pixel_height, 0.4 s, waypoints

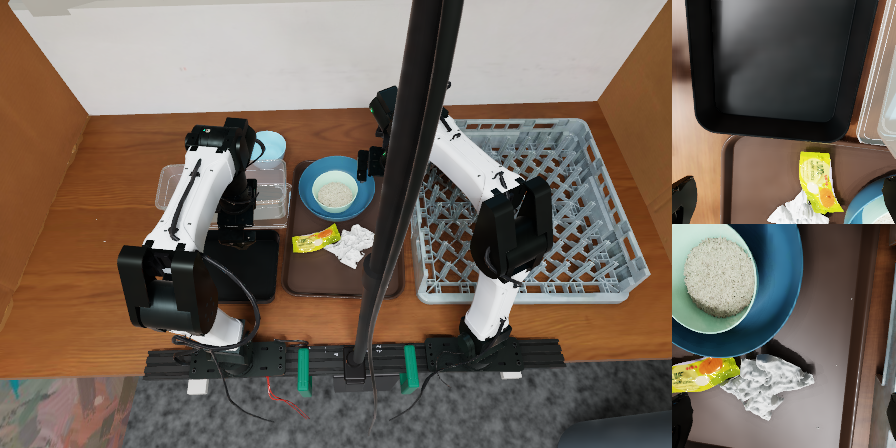R 96 731 530, -16 97 20, 99 17 -3, 92. L -203 718 410, -6 100 -2, -8 1 100, 92. Camera 914, -1 87 50, 100 1 0

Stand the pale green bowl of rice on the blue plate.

R383181181500500499501 L243225196499501500501
